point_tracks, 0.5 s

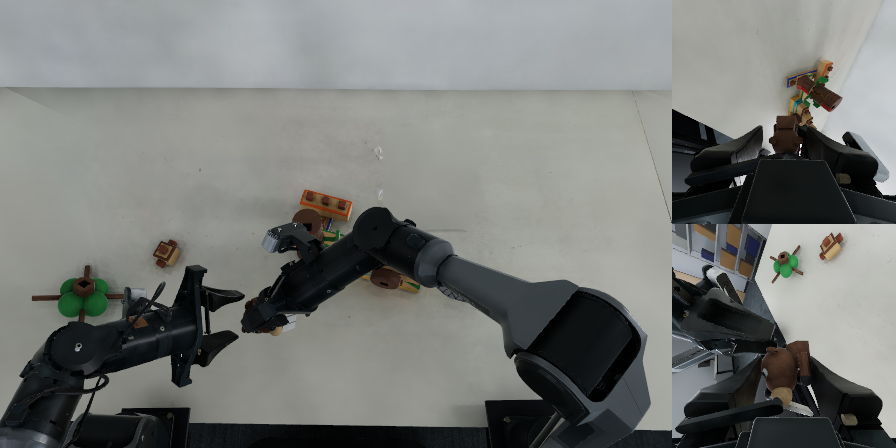R -106 132 687, -75 52 40, 40 -11 91, 55. L -151 131 678, 61 -5 79, 19 -96 -21, 55. Camera 849, 0 -42 -91
0: (324.4, 275.1, 0.639)
1: (248.0, 322.9, 0.653)
2: (276.1, 308.0, 0.721)
10: (153.1, 335.5, 0.583)
11: (233.7, 291.3, 0.670)
12: (226.4, 339.4, 0.686)

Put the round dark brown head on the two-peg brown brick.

0: (324.5, 275.1, 0.639)
1: (256.2, 318.5, 0.671)
2: (269.0, 311.7, 0.702)
10: (177.0, 328.0, 0.612)
11: (251.0, 285.8, 0.699)
12: (244.0, 332.6, 0.714)
